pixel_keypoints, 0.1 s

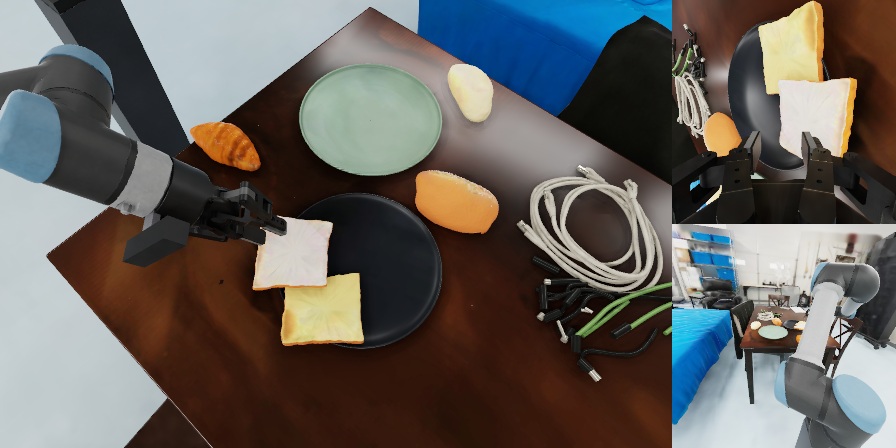R -96 8 594, 68 32 66, -74 31 60, 37. Camera 652, 0 -45 -89

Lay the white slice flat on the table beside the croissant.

R318500611411522569396541570
